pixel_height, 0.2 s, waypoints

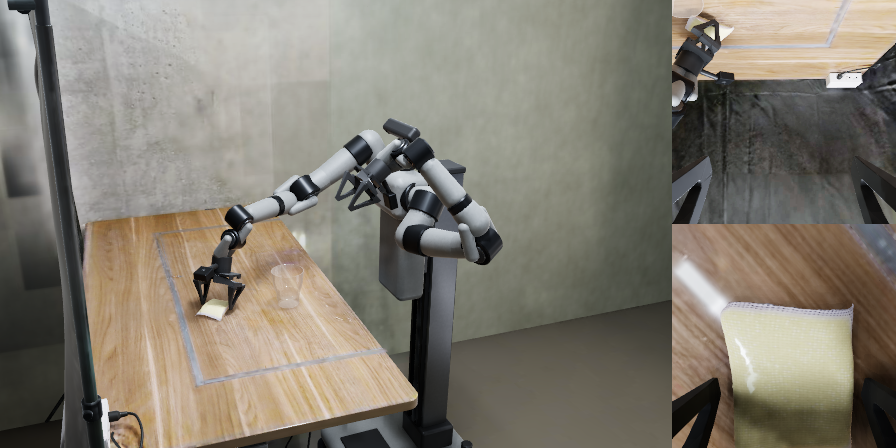R -338 826 1606, -12 94 -31, -93 0 37, 89. L 26 498 1531, -72 64 -28, 35 -2 -94, 90. Base. Camera 849, 0 34 94, 100 0 0

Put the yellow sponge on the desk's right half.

R216305019500500501501 L346201351500500500499 B500500500
